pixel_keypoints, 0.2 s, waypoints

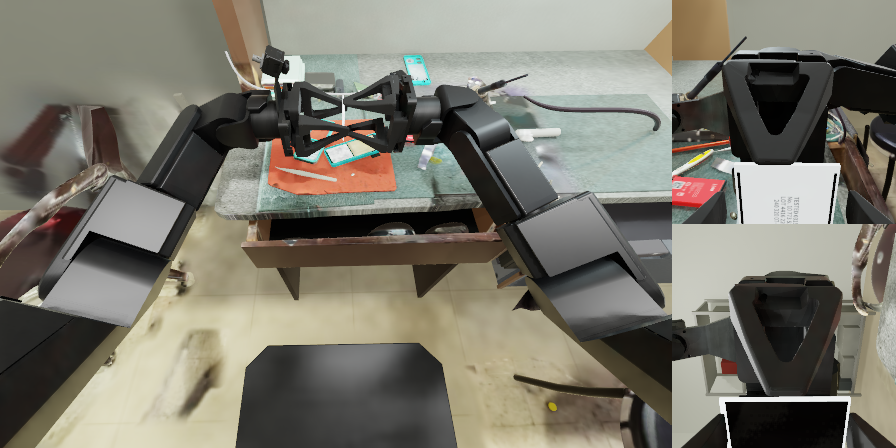R 23 -172 433, -100 2 -1, 0 48 88, 52. L 7 -167 430, 100 -2 1, 2 87 -49, 55. Base. Camera 429, 0 -49 -87

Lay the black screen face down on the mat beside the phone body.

R588339500515313505513365495 L431344499506363501505322492 B500500500
